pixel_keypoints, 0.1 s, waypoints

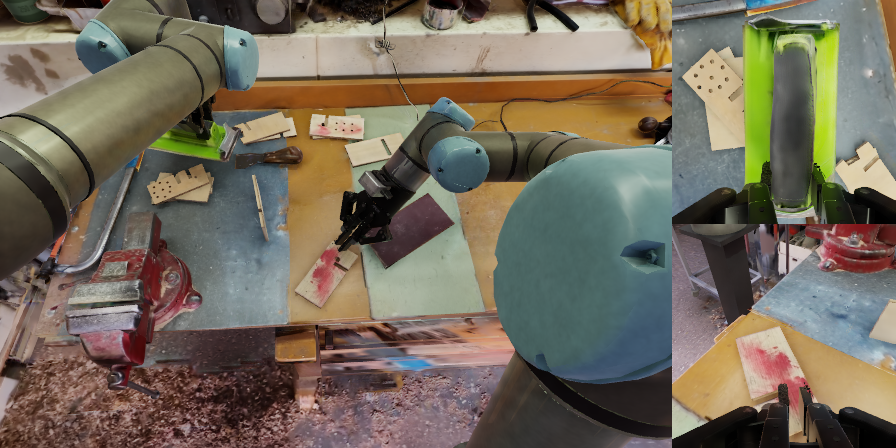R 15 37 773, -59 69 41, -57 -72 39, 11. L -269 -199 804, -3 49 87, 21 -85 49, 32. Camera 742, 2 -49 -87

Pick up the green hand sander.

R545472522512544519501524521 L373304433391370434387381452
